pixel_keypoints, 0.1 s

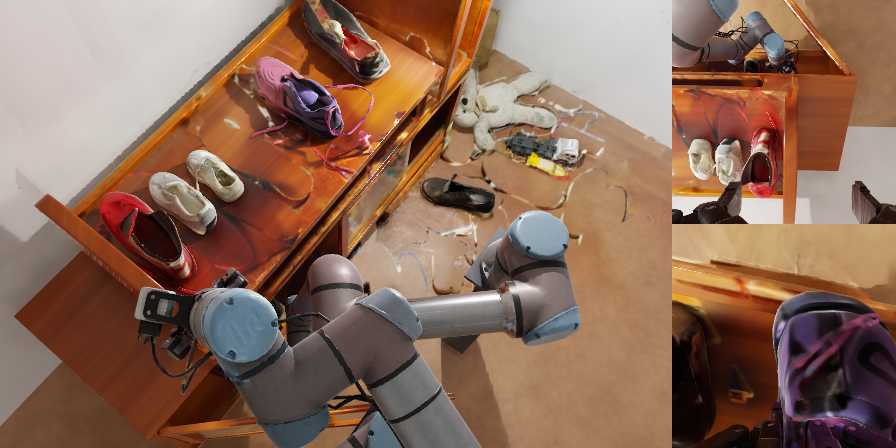R -296 386 1751, -42 9 90, -45 84 -29, 16. L -216 134 895, -38 8 92, -61 72 -32, 88. Camera 1871, 0 -41 -91

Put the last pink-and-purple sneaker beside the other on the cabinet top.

R414695498404683496401692499 L377636500338670499387587501
